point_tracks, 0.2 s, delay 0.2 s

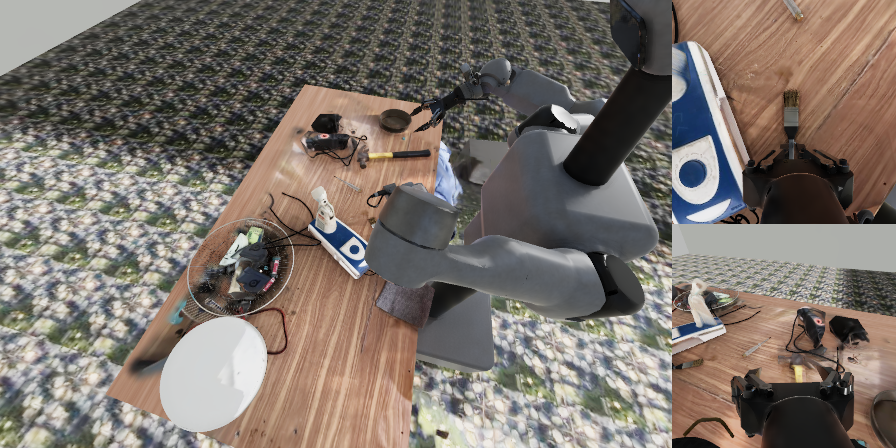R 297 -391 979, -81 38 45, -11 -84 52, 88. L 172 45 931, -7 36 93, 93 -32 20, 10. Camera 824, 0 -54 -84
0: (442.7, 105.7, 0.925)
1: (415.8, 133.0, 0.951)
2: (408.4, 115.5, 1.008)
10: (391.3, 224.6, 0.820)
11: (385.9, 234.8, 0.934)
12: (378.7, 237.5, 0.928)

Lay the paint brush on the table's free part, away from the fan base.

10: (393.0, 221.0, 0.783)
11: (385.8, 232.5, 0.897)
12: (380.9, 234.3, 0.893)
